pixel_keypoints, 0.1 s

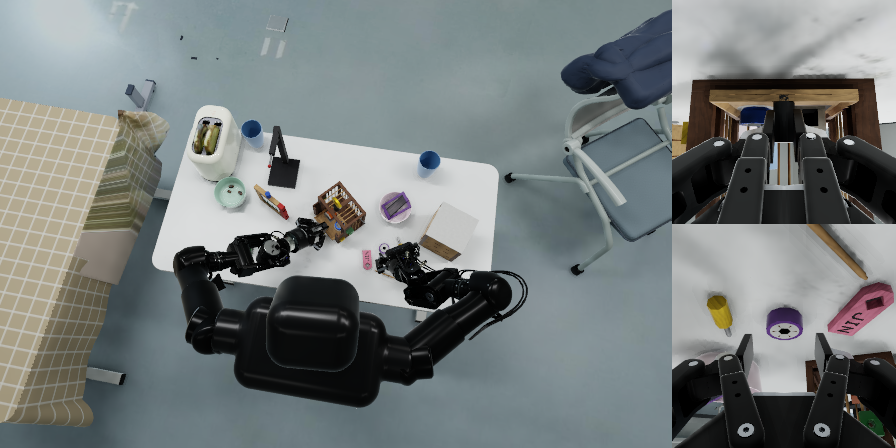R 181 100 1423, -20 -29 94, -93 34 -9, 54. L -43 9 1459, 65 -32 69, -61 -76 22, 16. Camera 1444, -1 -28 -96

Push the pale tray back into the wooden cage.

R564563500563537500541550500 L470514503492494502496501504
